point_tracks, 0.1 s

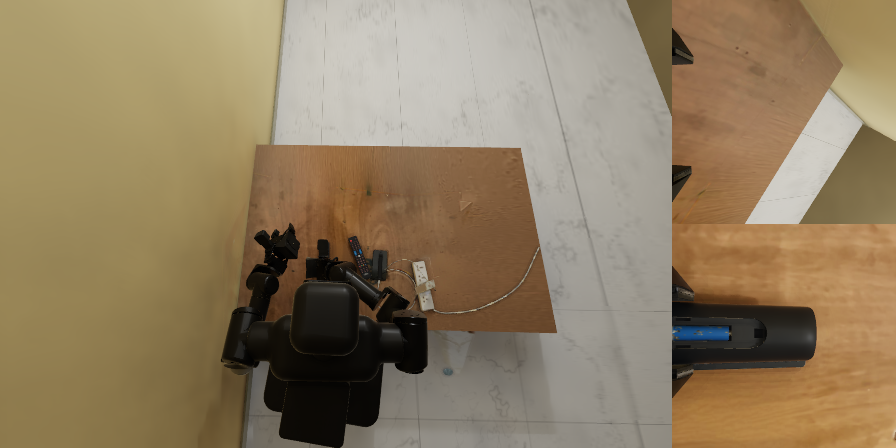R -63 193 1475, -2 -3 100, 100 -1 2, 44. L -238 20 1347, 2 -68 74, 87 -36 -35, 71. Camera 1509, -1 -30 -95
0: (322.9, 266.3, 1.355)
1: (317.2, 262.3, 1.475)
2: (329.9, 262.1, 1.476)
10: (280.1, 247.4, 1.259)
11: (292.3, 224.7, 1.331)
12: (276.4, 231.7, 1.363)

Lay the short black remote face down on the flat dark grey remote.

0: (323.1, 266.2, 1.362)
1: (319.4, 262.1, 1.482)
2: (328.4, 261.9, 1.482)
10: (280.1, 247.4, 1.259)
11: (292.3, 224.7, 1.331)
12: (276.2, 231.7, 1.363)
